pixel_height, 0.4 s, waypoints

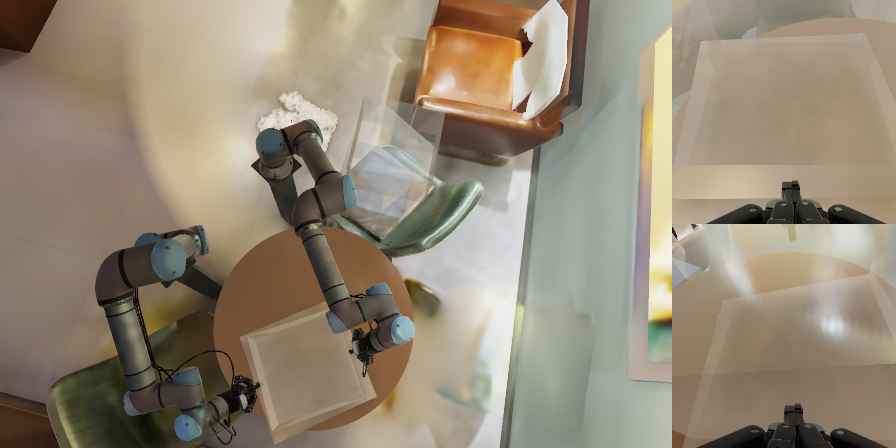R -271 1631 -78, 53 77 34, 31 20 -93, 1. L 60 1629 37, -47 86 -19, -32 3 95, 0. Camera 1799, 0 95 30, 100 0 0

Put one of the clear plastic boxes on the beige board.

R255386157500500500499 L352351161500501501500
